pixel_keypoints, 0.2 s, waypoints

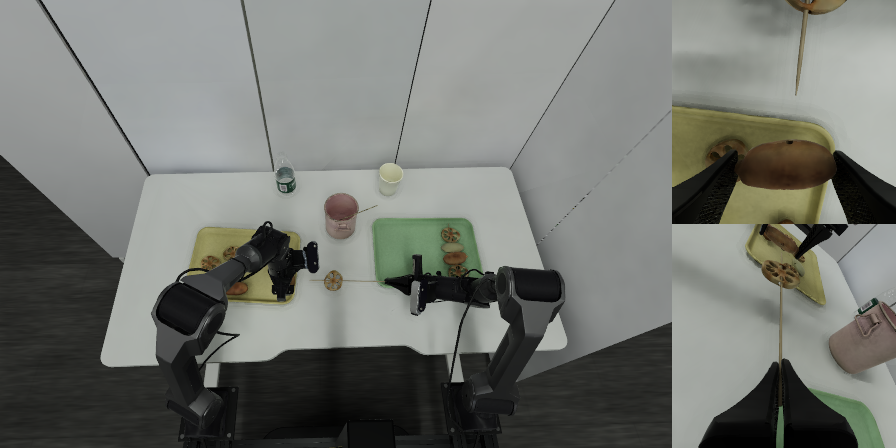R 141 151 1035, -88 -6 48, 1 -99 -10, 1. L -130 144 1039, 3 48 88, 4 88 -48, 71. Camera 1034, 2 -50 -86

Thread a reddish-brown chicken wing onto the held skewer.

R599595500553589500554582501 L446554501452605502453561499
